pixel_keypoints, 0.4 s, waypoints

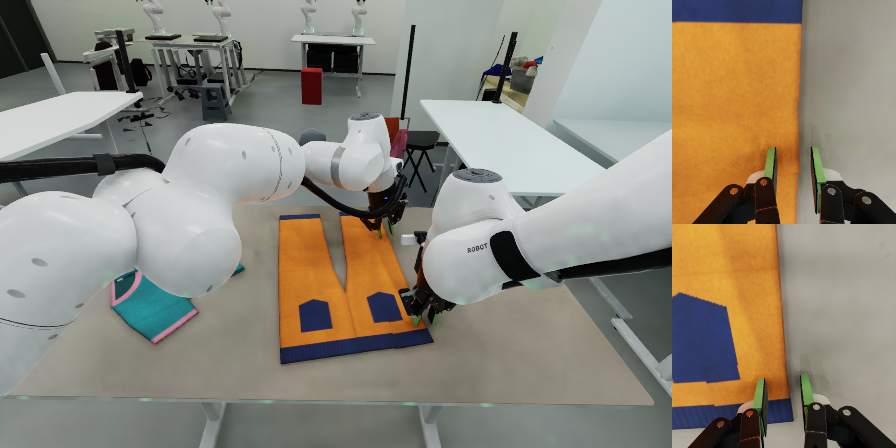R 187 202 670, -4 79 61, 99 -7 15, 34. L 141 24 891, 22 74 63, 96 -28 -1, 29. Camera 578, 3 -79 -61

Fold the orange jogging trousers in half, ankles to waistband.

R601583503583642506592640498 L544465503553514503546516503
